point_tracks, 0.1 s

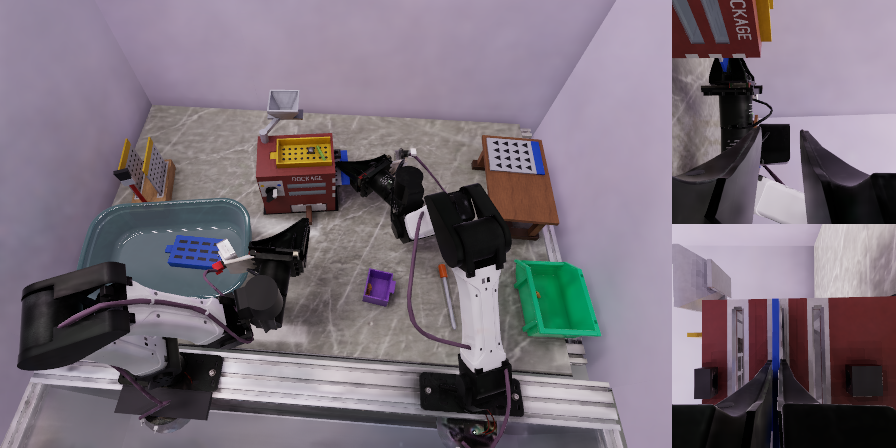R 17 -145 939, -65 -65 39, 0 51 86, 4. L -69 7 753, 9 -87 49, 1 -49 -87, 26. Camera 849, 1 -50 -87
0: (376.9, 195.6, 0.892)
1: (343.1, 161.8, 0.928)
2: (343.0, 168.0, 0.949)
10: (292.4, 285.2, 0.694)
11: (300.2, 221.7, 0.733)
12: (301.9, 233.1, 0.773)

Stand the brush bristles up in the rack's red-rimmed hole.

0: (375.2, 196.1, 0.894)
1: (340.9, 162.9, 0.930)
2: (340.7, 168.0, 0.947)
10: (292.3, 285.2, 0.694)
11: (300.2, 221.7, 0.733)
12: (301.9, 233.1, 0.773)
